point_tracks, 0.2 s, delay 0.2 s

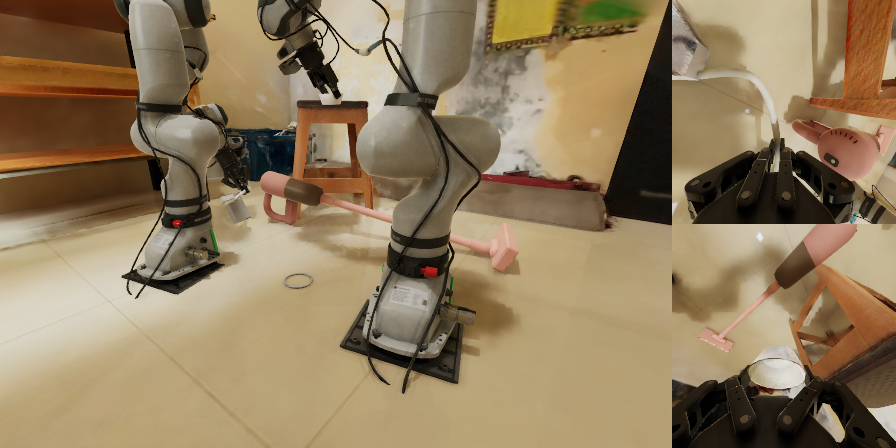R -10 -423 1033, 48 70 53, -43 -34 84, 83. L -364 -132 1239, 47 87 13, 87 -43 -22, 13. Camera 415, 0 -94 -34
0: (314.3, 62.7, 0.969)
1: (339.9, 97.5, 0.990)
2: (326.7, 97.6, 1.076)
10: (230.0, 164.1, 1.223)
11: (248.6, 189.2, 1.235)
12: (242.1, 192.9, 1.242)

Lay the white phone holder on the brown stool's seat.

0: (316.2, 51.8, 1.005)
1: (339.4, 86.3, 1.040)
2: (325.5, 87.4, 1.108)
10: (230.1, 164.1, 1.223)
11: (247.4, 189.9, 1.237)
12: (243.4, 192.2, 1.241)
